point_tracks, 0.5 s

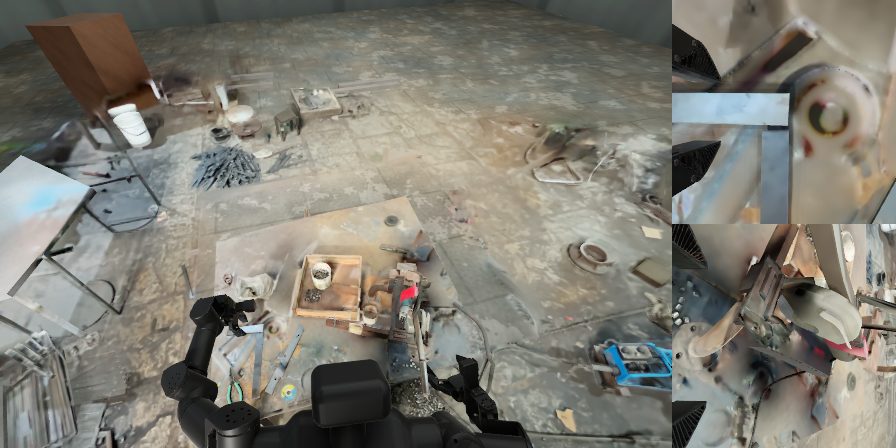R 364 469 1005, -20 -18 96, 96 -22 16, 108. L -413 465 1297, 20 65 73, 12 73 -68, 55. Camera 1299, -3 -68 -73
0: (462.0, 383.1, 0.890)
1: (423.9, 364.2, 0.995)
2: (457.2, 353.3, 1.015)
10: (231.7, 316.3, 1.209)
11: (243.2, 335.8, 1.271)
12: (244.9, 319.6, 1.322)

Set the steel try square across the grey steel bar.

10: (233.4, 316.6, 1.221)
11: (244.6, 336.0, 1.283)
12: (246.3, 319.6, 1.335)
